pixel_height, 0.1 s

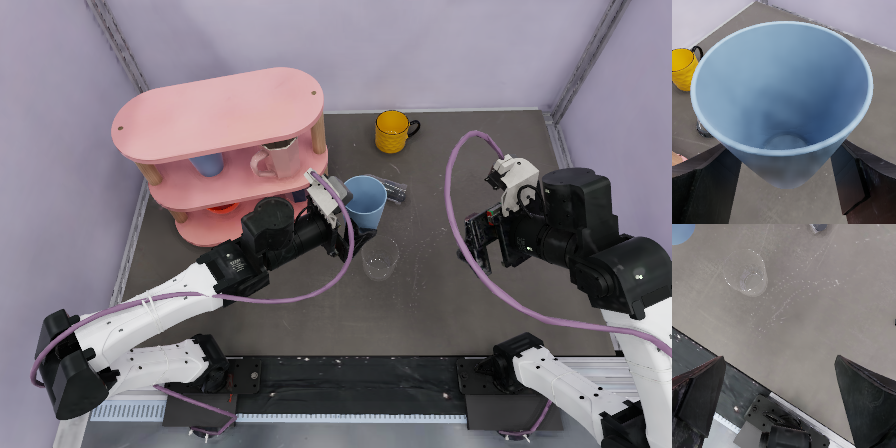R 220 641 330, -44 65 62, 85 7 53, 89. L 17 671 392, 82 16 55, 56 -1 -83, 68. Camera 960, -3 87 49, 100 4 0

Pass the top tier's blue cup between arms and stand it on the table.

R475233330499491501480 L383244244504518495459
